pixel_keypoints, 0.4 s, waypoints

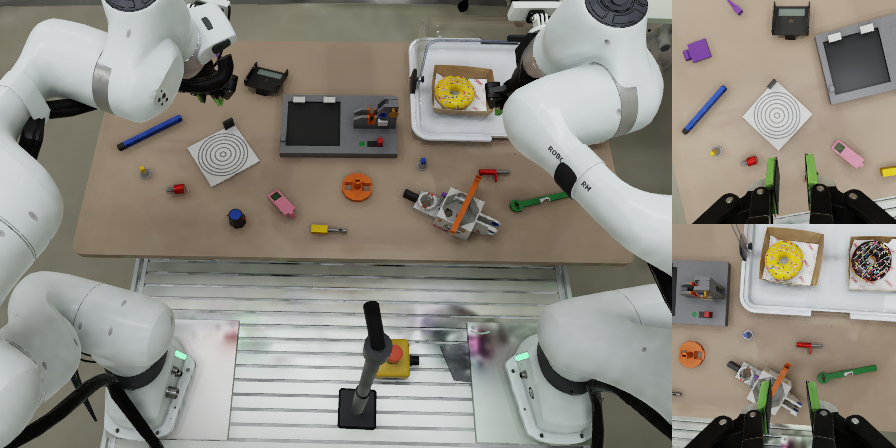R 305 -205 928, -1 12 99, 100 -5 2, 36. L -226 -231 958, 4 13 99, 98 17 -6, 28. Camera 1051, 0 -42 -91

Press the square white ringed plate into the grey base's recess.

R699286500655327500690325500 L368268680392326653373307659
